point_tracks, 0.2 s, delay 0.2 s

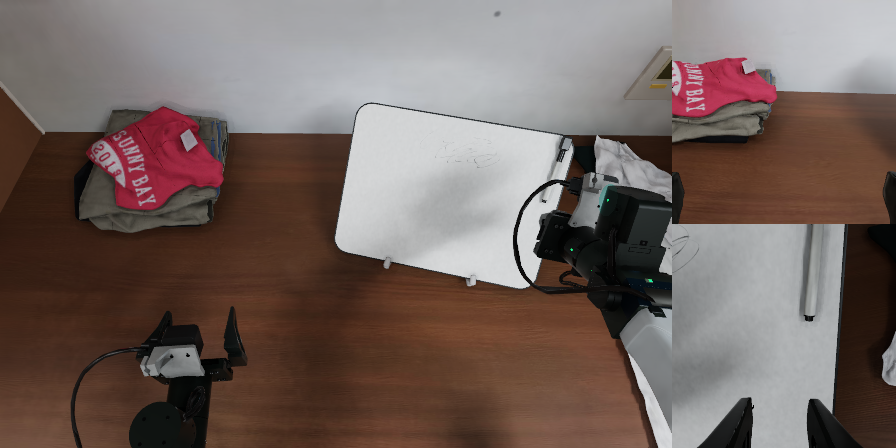R 346 -2 683, 6 -34 94, 98 20 1, 28. L -207 142 650, -5 -83 56, 100 -6 0, 95. Camera 811, 0 -49 -87
0: (590.2, 253.1, 0.571)
1: (538.0, 219.8, 0.683)
2: (567.3, 225.9, 0.684)
10: (188.5, 401.5, 0.583)
11: (237.3, 315.3, 0.650)
12: (161.5, 320.1, 0.650)

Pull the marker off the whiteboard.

0: (599.6, 205.0, 0.578)
1: (551.2, 185.3, 0.695)
2: (580.7, 192.5, 0.691)
